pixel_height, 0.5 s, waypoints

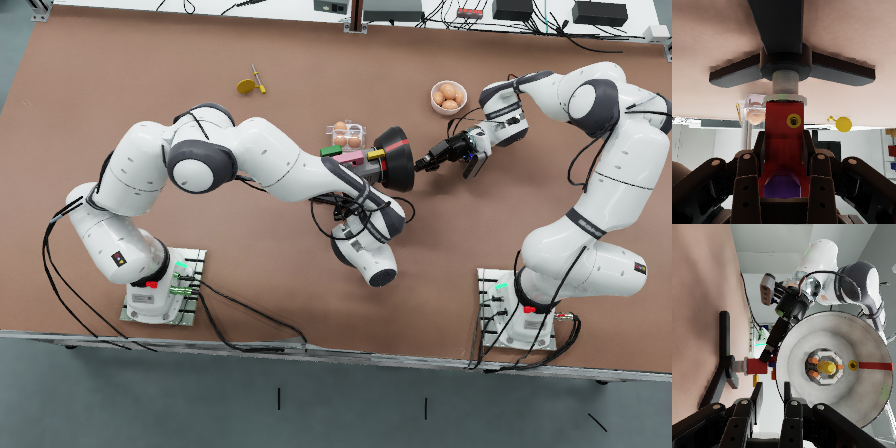R 262 1158 635, -86 -10 -49, 7 -99 8, 25. L 58 1172 543, -18 51 84, -97 2 -22, 36. Camera 1276, 1 93 36, 100 -1 0

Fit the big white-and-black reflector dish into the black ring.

R419166117500500500501 L351193117502504498490
